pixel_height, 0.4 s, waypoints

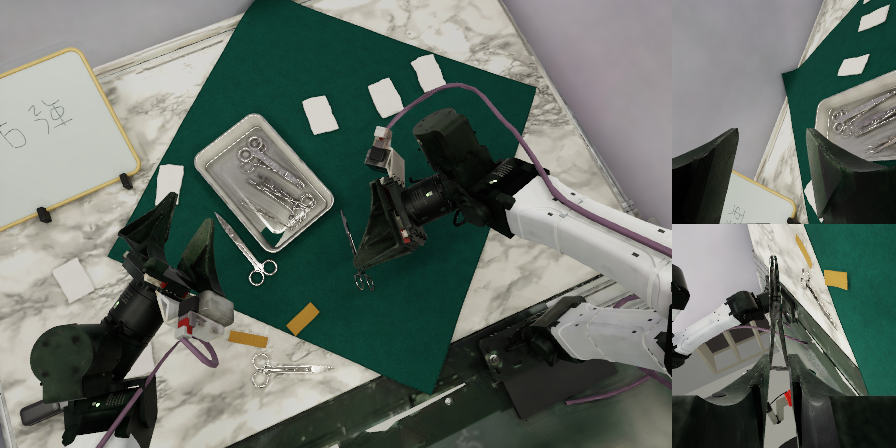R 40 632 97, -85 42 -32, 43 90 4, 17. L -183 539 133, 54 -2 84, 53 79 -32, 60. Camera 774, 0 97 22, 100 0 0

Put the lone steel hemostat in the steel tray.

R318259181493491546483 L221240207524530530489
